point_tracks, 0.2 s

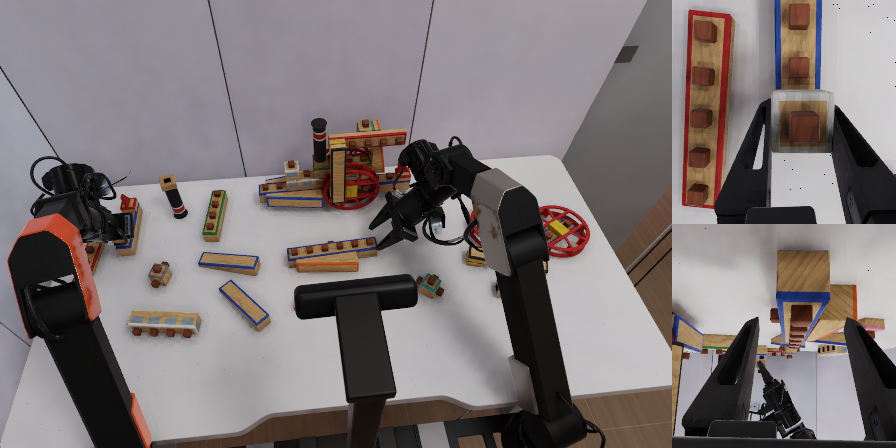R 84 26 973, -64 55 54, 15 77 -61, 52. L -453 18 970, -8 14 99, 99 -9 9, 31. Camera 830, 0 -62 -78
0: (417.9, 203.5, 0.908)
1: (372.5, 223.2, 0.995)
2: (379.5, 250.2, 0.951)
10: (94.4, 224.8, 0.851)
11: (131.9, 231.5, 0.972)
12: (106.6, 233.8, 0.967)

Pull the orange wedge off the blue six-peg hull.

0: (418.0, 203.5, 0.908)
1: (372.5, 223.1, 0.995)
2: (379.6, 250.2, 0.951)
10: (94.3, 224.9, 0.852)
11: (124.4, 233.1, 0.971)
12: (114.5, 234.1, 0.969)
